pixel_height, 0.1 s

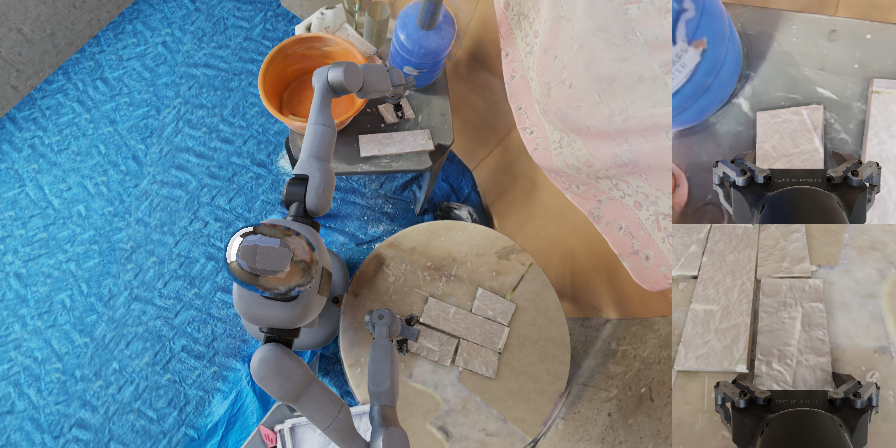R 287 1470 -73, 47 86 -19, -37 0 -93, 99. L 270 1503 874, 26 95 18, 29 10 -95, 102. Camera 1532, 0 97 24, 100 0 0

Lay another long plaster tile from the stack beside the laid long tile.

R414337054500500500480 L398110029500500500500
